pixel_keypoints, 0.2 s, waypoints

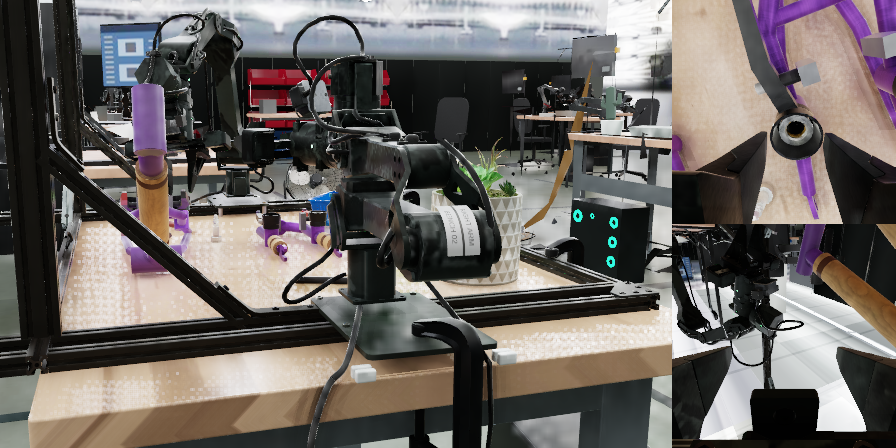R -100 -116 993, -73 -14 67, -68 14 -72, 80. L -277 -65 1264, 8 98 -16, -99 11 13, 32. Camera 269, 0 -98 -17

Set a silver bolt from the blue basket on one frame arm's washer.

R490384500 L341331503332429503357425503
